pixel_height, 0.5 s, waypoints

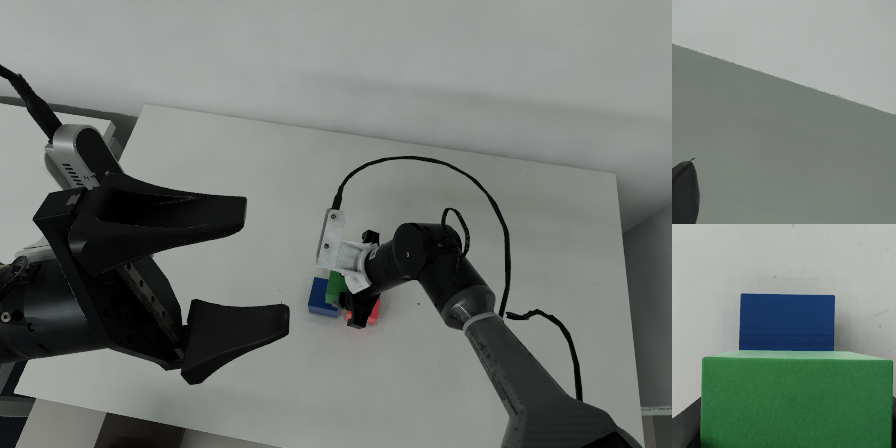R 17 660 189, -40 91 5, 19 3 98, 48. L -51 239 76, 99 -11 13, -15 -92 35, 87. Camera 749, 0 91 41, 100 0 0

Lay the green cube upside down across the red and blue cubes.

R346294074500500494458 L248289507498505501502
